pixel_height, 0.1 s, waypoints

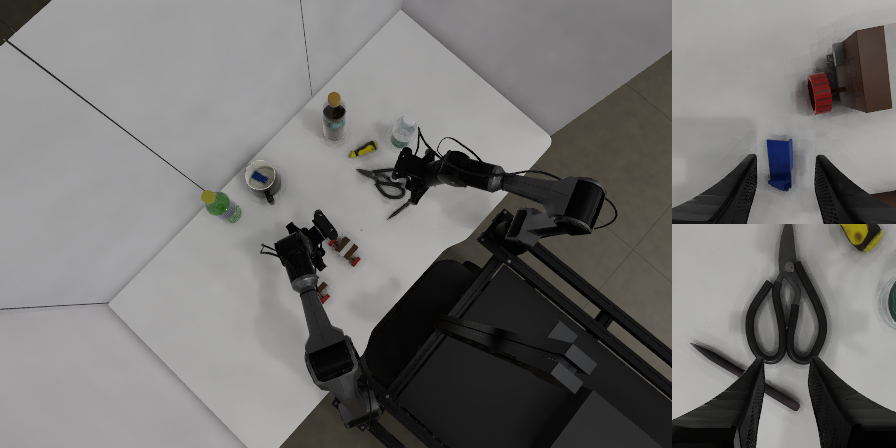R 190 1147 281, -31 95 11, 35 0 94, 29. L -65 1195 112, 14 98 11, 61 0 -79, 40. Camera 1233, 0 99 14, 100 0 0

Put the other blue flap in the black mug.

R408180087499501500499 L312244030501497500501
